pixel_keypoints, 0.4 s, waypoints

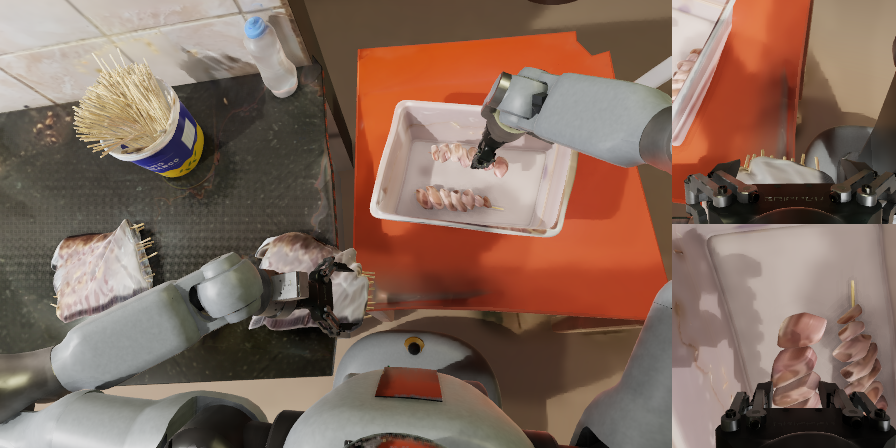R 325 -152 1016, 2 20 98, -39 90 -17, 44. L 40 145 872, 69 15 71, 7 96 -27, 101. Camera 973, -17 -26 -95

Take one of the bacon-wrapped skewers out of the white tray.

R673351386659368398645398403 L476606500523658499518562501
